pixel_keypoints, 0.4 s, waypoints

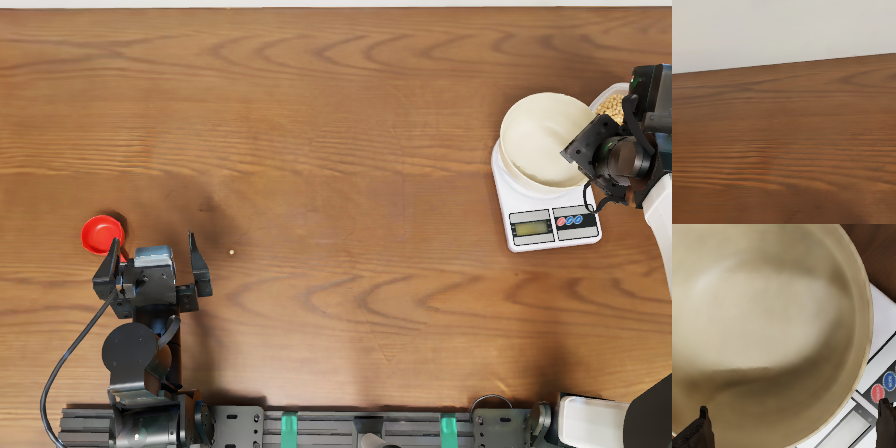R 354 -93 775, 12 -14 98, 74 67 1, 51. L -243 28 750, -16 -87 46, 98 -8 19, 90. Camera 894, -1 -32 -95

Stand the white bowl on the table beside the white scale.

R797429586748401574781445573 L322659500
